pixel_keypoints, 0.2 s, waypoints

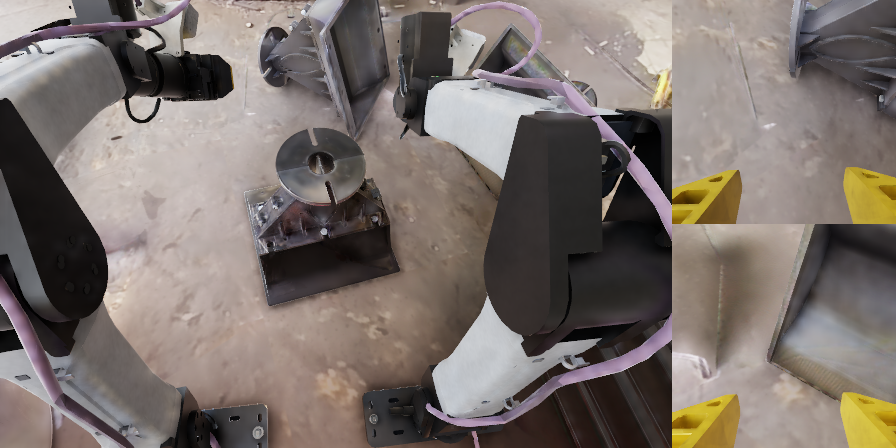R 196 -226 584, 50 -35 79, 82 49 -30, 53. L -213 -244 559, 29 -33 90, 96 8 -28, 54. Camera 572, 5 -43 -90

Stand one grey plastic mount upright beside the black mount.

R580298558596273524625301528 L335263573405261544373263548
